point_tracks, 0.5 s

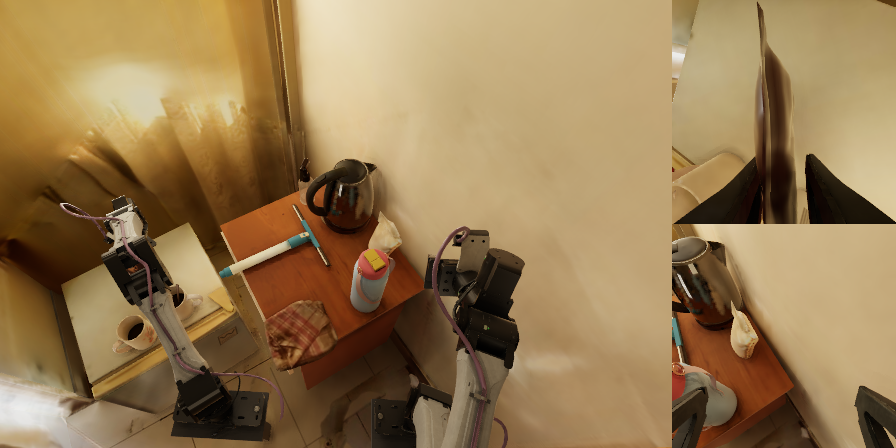R 245 76 777, 0 -38 92, 100 4 2, 90. L -628 119 1157, -41 59 70, 44 -54 72, 25. Camera 1000, 2 -54 -84
0: (473.1, 291.9, 0.667)
1: (427.4, 259.1, 0.776)
2: (479.5, 261.3, 0.778)
10: (135.5, 240.5, 1.073)
11: (140.1, 257.7, 1.173)
12: (128.0, 266.7, 1.140)

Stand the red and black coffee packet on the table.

0: (473.1, 291.8, 0.666)
1: (427.4, 259.1, 0.776)
2: (479.5, 261.2, 0.778)
10: (130.8, 234.7, 1.051)
11: (132.2, 253.9, 1.143)
12: (126.8, 258.0, 1.129)
